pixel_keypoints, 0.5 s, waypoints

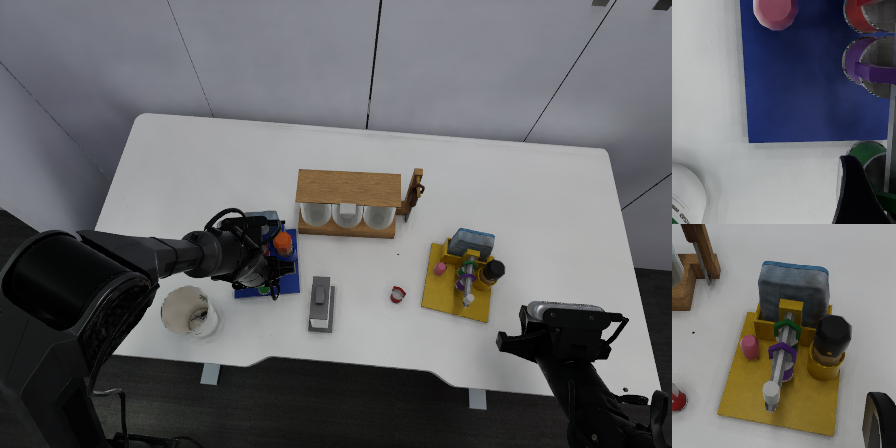R 299 136 632, 5 -42 91, 100 7 -2, 12. L -145 102 799, 0 29 96, 100 -8 3, 28. Camera 858, 0 -42 -91

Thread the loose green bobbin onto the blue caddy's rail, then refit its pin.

R688706521646623517662622519 L414549515436567513416570513
